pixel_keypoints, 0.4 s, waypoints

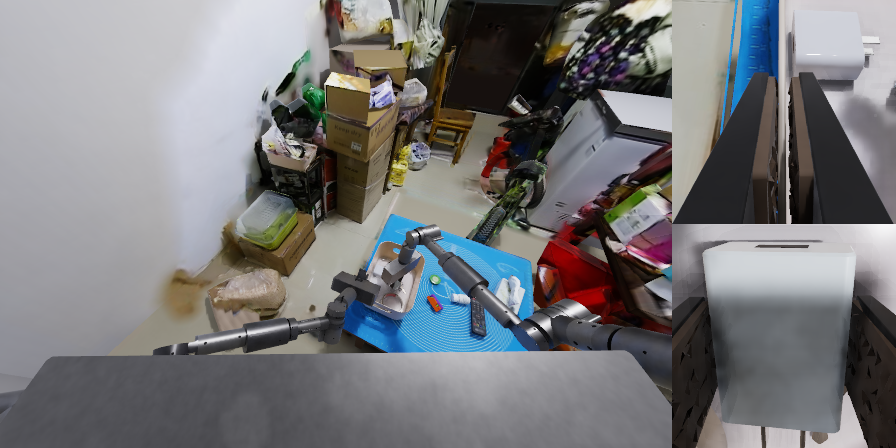R 246 242 956, 1 66 75, 83 -42 37, 35. L 114 208 891, 38 -8 92, 89 28 -35, 2. Base. Camera 912, -1 -66 -75

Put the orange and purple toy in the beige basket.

R563564504552593500564580505 L520595500531580502527579498 B500500500
